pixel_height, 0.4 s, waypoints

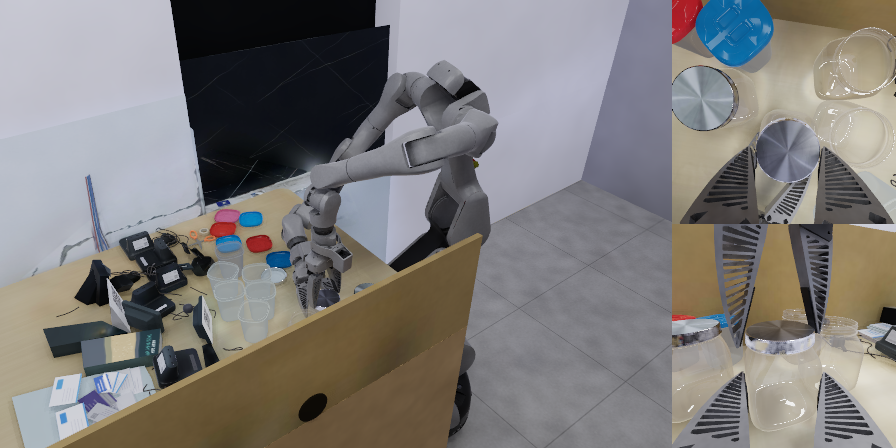R -42 1237 1349, 32 27 -91, -94 0 -33, 94. L -33 1170 1333, 0 100 -1, -70 0 -71, 90. Camera 1294, 0 56 83, 100 0 0

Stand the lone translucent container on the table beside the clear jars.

R322309057500500500525 L325296123500499500510
